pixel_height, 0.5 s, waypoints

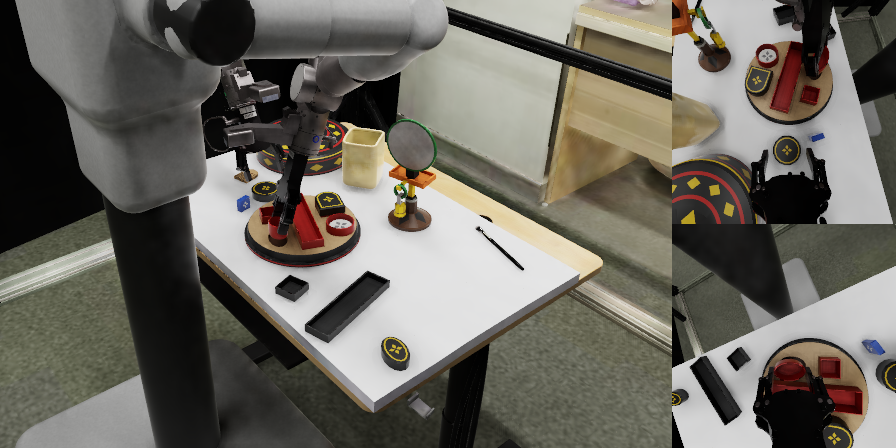R -103 721 1100, -27 93 -26, -26 19 95, 56. L -150 724 1299, 29 85 -44, -83 0 -55, 70. Camera 783, 0 55 83, 100 0 0

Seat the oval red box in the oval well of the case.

R280225054500500500459 L264171058500500500501
